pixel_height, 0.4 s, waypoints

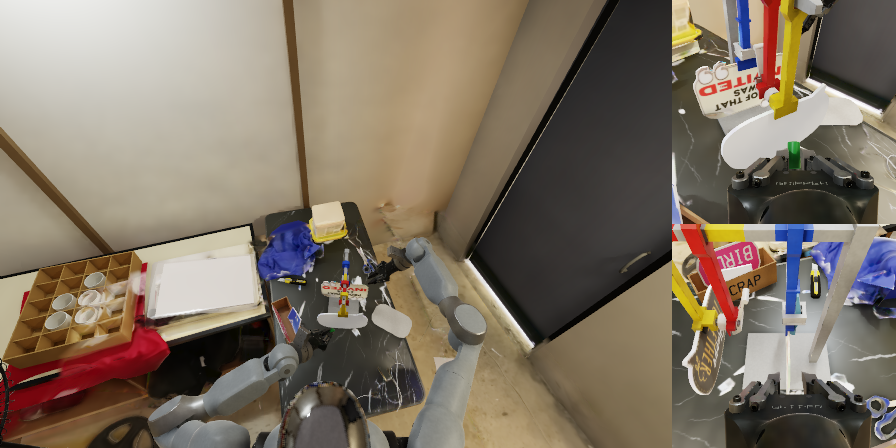R 159 1168 700, -57 82 5, 7 0 100, 26. L -10 1193 478, 51 63 58, 80 -10 -59, 15. Camera 1398, 1 75 66, 100 -1 0

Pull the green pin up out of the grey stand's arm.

R370280230500500500499 L335348069467486532485
